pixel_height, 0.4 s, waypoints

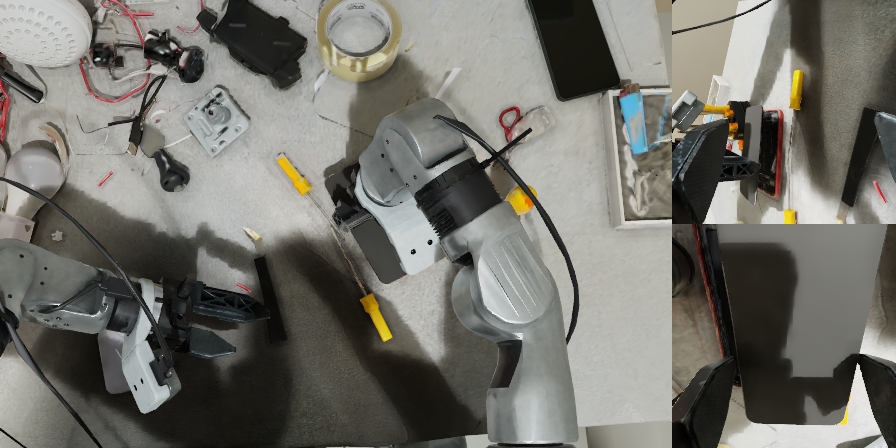R 40 772 160, -8 100 -2, -86 -8 -50, 66. L -94 717 21, 87 46 -17, -49 80 -34, 78. Camera 832, 0 98 18, 100 0 0

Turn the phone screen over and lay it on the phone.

R377201052502500494489 L242330115500499500501
